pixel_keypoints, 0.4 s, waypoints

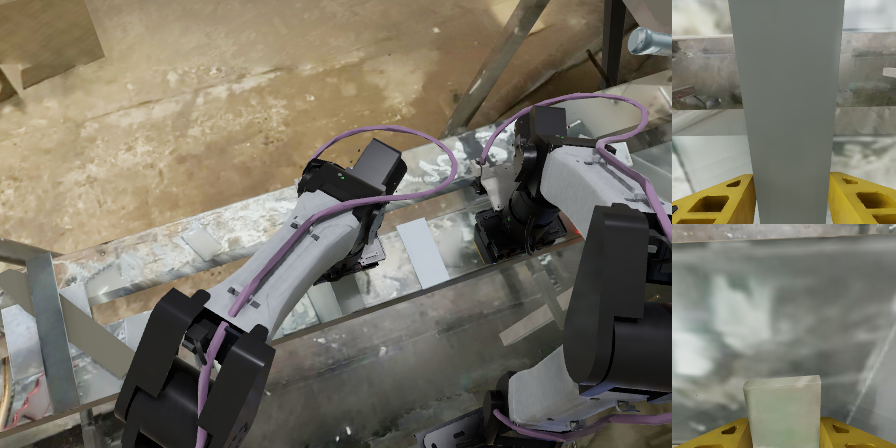R 239 34 842, 0 40 92, 95 -29 13, 31. L 2 55 831, -5 31 95, 94 -30 15, 35. Camera 804, 0 -38 -92

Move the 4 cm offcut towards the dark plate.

R694480495646543495689522498 L506523504525549505478572502
